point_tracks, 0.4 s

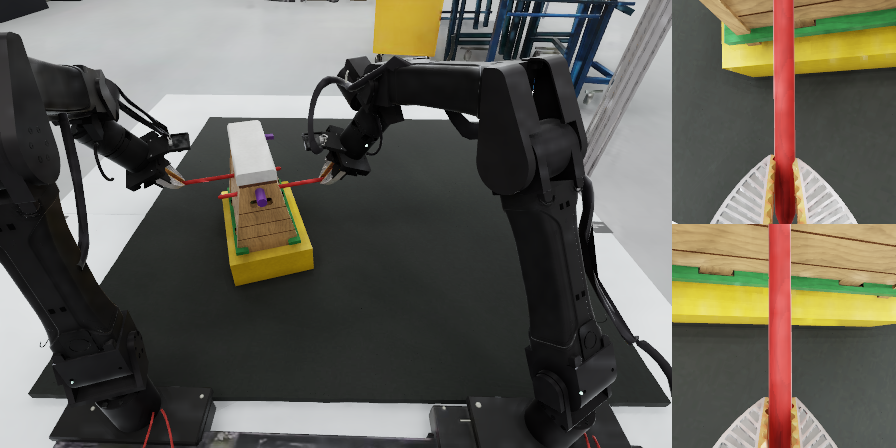R -20 -93 730, -52 54 66, -27 -84 47, 7. L -312 -83 715, 36 36 86, 27 84 -47, 7. Camera 563, 0 -76 -65
0: (360.1, 135.8, 0.651)
1: (327.9, 183.0, 0.723)
2: (324.4, 172.3, 0.736)
10: (124.5, 148.7, 0.611)
11: (177.3, 187.3, 0.708)
12: (176.4, 176.3, 0.721)

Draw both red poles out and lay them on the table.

0: (363.1, 135.9, 0.652)
1: (331.0, 182.7, 0.725)
2: (327.8, 172.9, 0.738)
10: (123.9, 149.0, 0.611)
11: (176.5, 187.2, 0.709)
12: (175.7, 177.0, 0.721)
